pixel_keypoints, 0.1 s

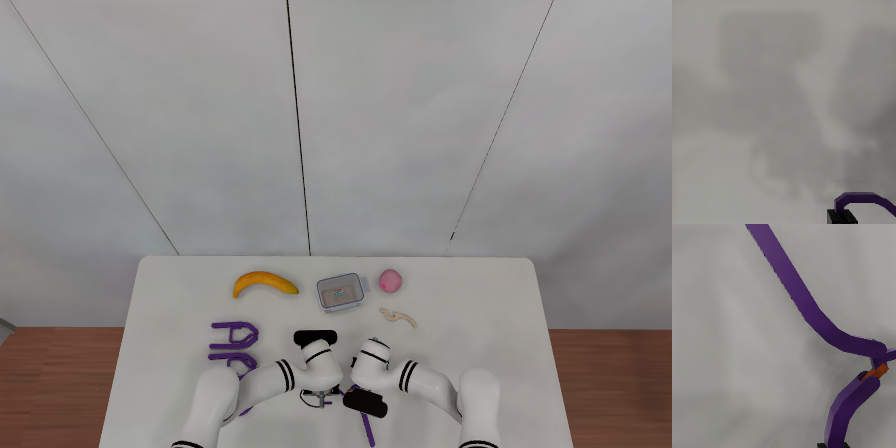R 84 370 1276, 4 32 95, -96 -25 13, 12. L -37 426 1241, -2 50 87, 100 0 2, 5. Camera 1351, 1 -50 -87

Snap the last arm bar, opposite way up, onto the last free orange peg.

R531712500534717500527713499 L485737500489753500482753500
